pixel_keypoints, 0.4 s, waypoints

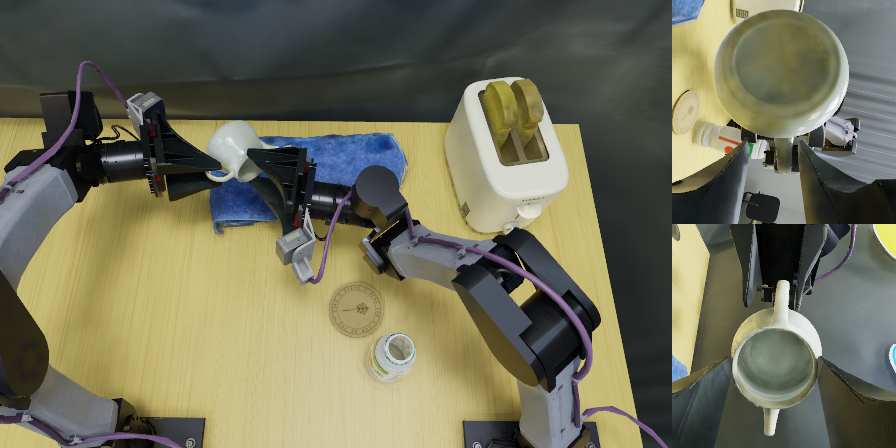R -121 -79 691, -99 -15 -6, 13 -50 -86, 63. L -184 -78 684, 94 -15 31, 19 -53 -83, 37. Camera 818, 0 -37 -93

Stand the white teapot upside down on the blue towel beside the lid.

R499440500421433475420409526 L288436488375400490377437490
